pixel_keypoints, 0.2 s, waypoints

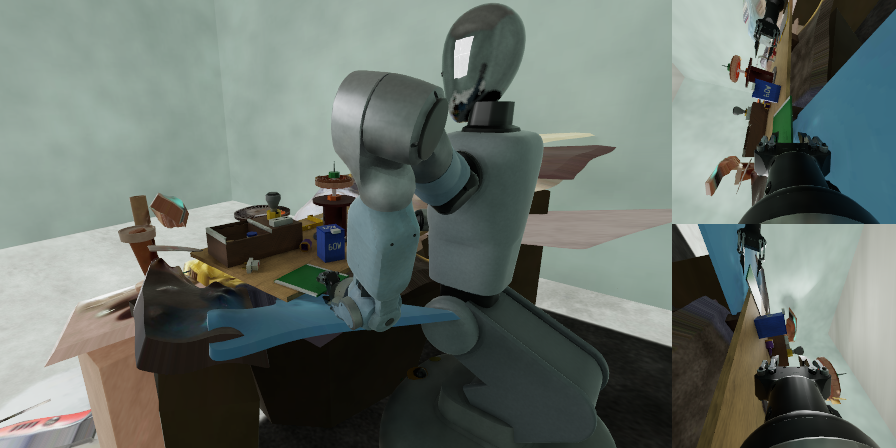R 91 -9 1217, -99 2 -11, 0 -99 -12, 47. L -36 162 946, -36 7 93, 33 94 5, 46. Camera 1052, -1 -96 -29

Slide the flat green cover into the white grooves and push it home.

R564495500528513501528479500 L502595498488605498482572498
